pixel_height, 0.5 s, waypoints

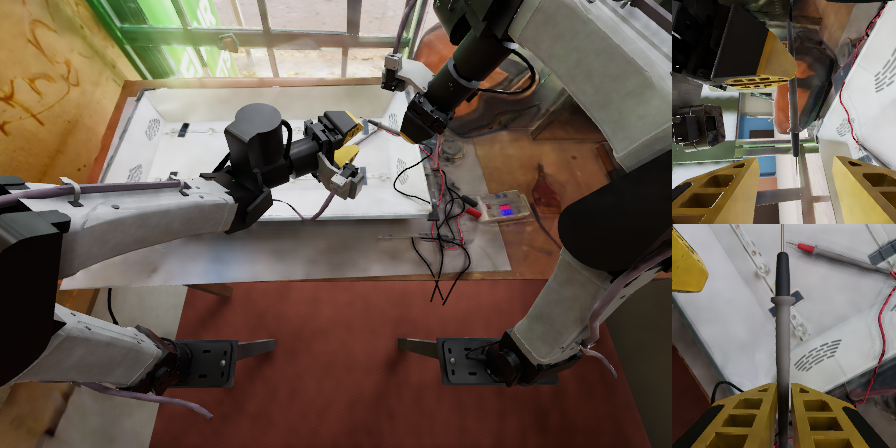R 134 382 335, -34 94 2, 51 17 84, 7. L 34 378 319, 85 16 50, -8 98 -18, 43. Camera 561, 0 93 38, 100 0 0

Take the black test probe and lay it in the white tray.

R405131188501498504493 L357138185501499500499
